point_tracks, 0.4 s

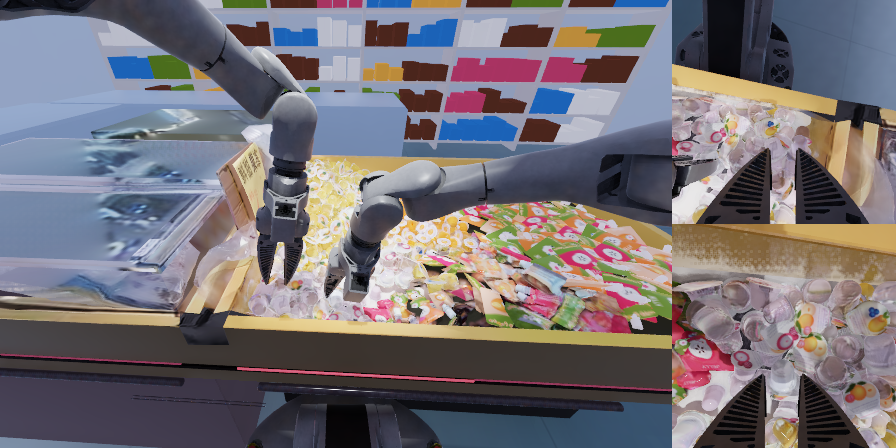R 6 179 696, -20 64 74, -98 -17 -12, 44. L -128 116 589, -19 87 45, -97 -10 -21, 32. Base. Camera 610, 0 -84 -55
0: (349.5, 269.4, 0.608)
1: (350.5, 295.5, 0.700)
2: (326.0, 292.1, 0.692)
10: (282.3, 229.5, 0.535)
11: (264.6, 276.5, 0.584)
12: (289.1, 277.8, 0.595)
base: (0.000, 0.000, 0.000)

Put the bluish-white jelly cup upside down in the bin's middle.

0: (348.6, 271.3, 0.616)
1: (349.8, 296.8, 0.708)
2: (325.3, 293.4, 0.700)
10: (282.3, 229.6, 0.535)
11: (264.3, 276.5, 0.584)
12: (289.3, 277.8, 0.595)
